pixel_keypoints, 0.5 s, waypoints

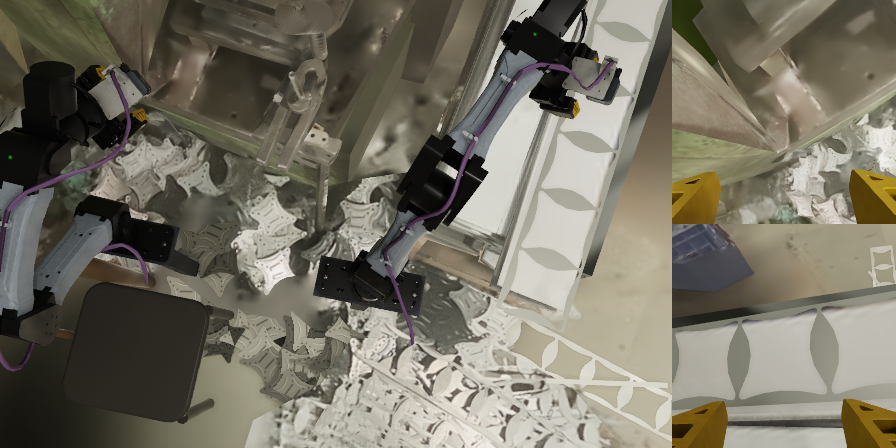R 422 -228 1095, 73 24 64, -38 92 8, 55. L -351 -211 1053, 30 -49 81, 60 76 24, 63. Camera 1969, 0 -17 -98

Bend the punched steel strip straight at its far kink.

R707274488750288493734354485 L243349500307341501271277499
